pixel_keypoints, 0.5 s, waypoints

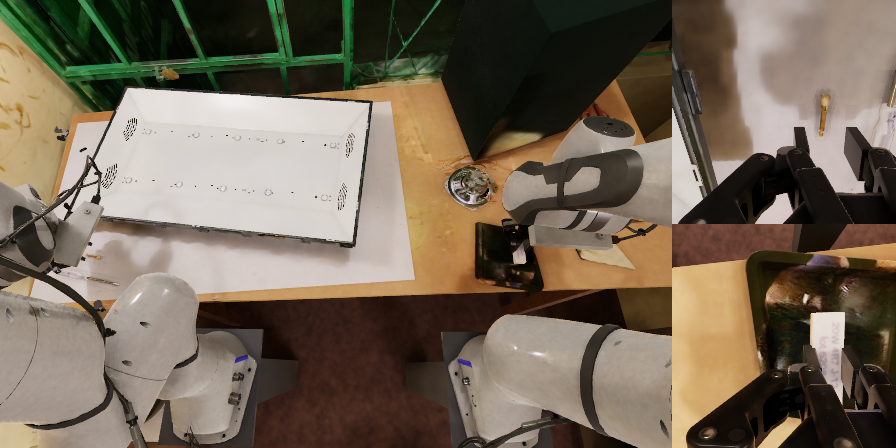R 424 52 803, 3 59 81, -99 -6 8, 22. L -617 64 848, -12 34 93, -19 92 -36, 35. Camera 833, -4 -37 -93

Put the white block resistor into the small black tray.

R708494510689540510680539508 L216518488242555491251527488
